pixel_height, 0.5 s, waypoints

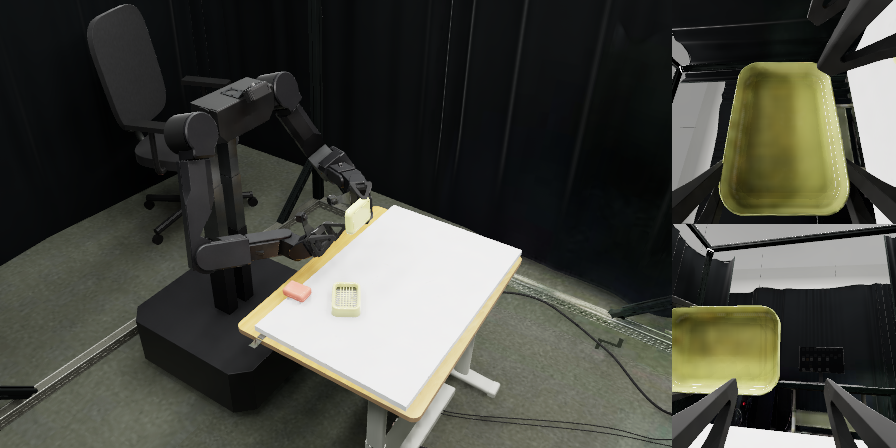R 4 1036 1470, 71 -62 -34, -46 -4 -89, 67. L 88 1001 1541, 12 -9 -99, 7 99 -8, 83. Camera 1225, 0 56 83, 100 0 0

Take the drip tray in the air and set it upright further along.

R327243186502477537533 L374212198506493525490
